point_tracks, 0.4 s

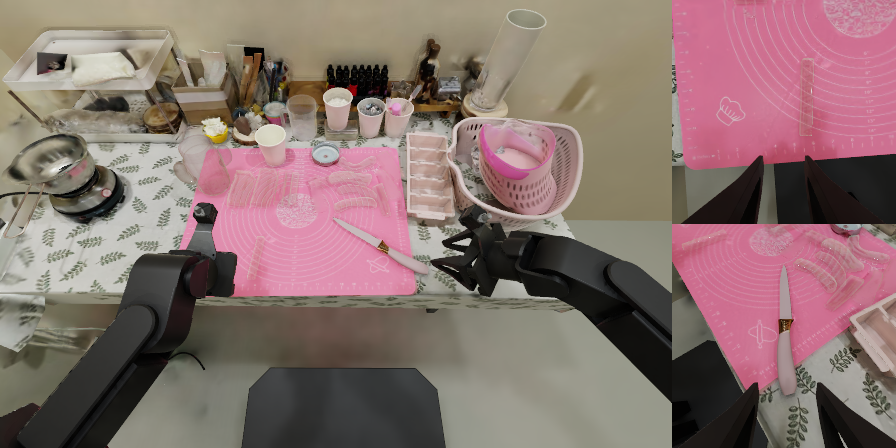R 191 53 532, -60 -2 80, 58 -70 42, 44. L -203 82 537, 2 9 100, 100 6 -3, 32. Base. Camera 594, 0 -50 -87
0: (516.2, 261.7, 0.436)
1: (435.5, 267.5, 0.519)
2: (450.7, 240.8, 0.546)
10: (188.9, 274.9, 0.418)
11: (237.2, 270.6, 0.537)
12: (208.7, 268.7, 0.538)
base: (0.000, 0.000, 0.000)

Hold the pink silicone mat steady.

0: (516.1, 261.7, 0.437)
1: (435.3, 267.8, 0.519)
2: (450.8, 240.7, 0.546)
10: (189.0, 274.5, 0.418)
11: (237.3, 269.7, 0.537)
12: (209.0, 267.8, 0.538)
